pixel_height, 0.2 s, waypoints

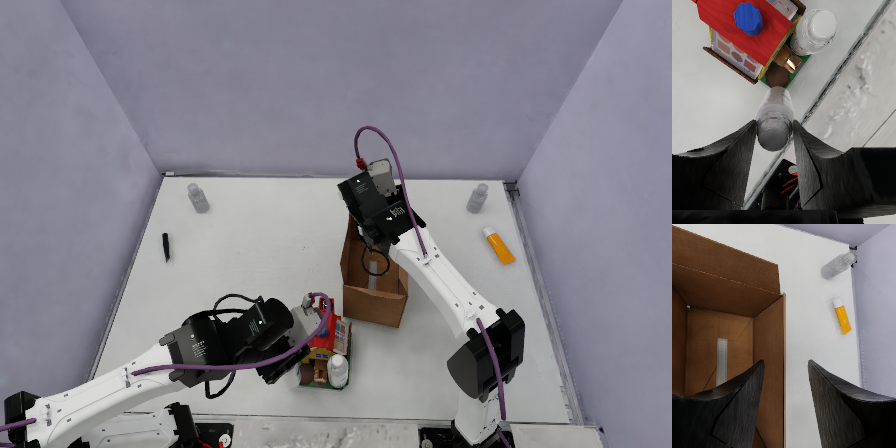R 131 724 504, 34 59 73, 90 -42 -8, 40. L -104 789 220, 49 83 27, 50 -1 -86, 35. Camera 980, -1 83 56, 100 1 0

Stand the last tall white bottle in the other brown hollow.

R398220256500500500499 L293355179500501498465
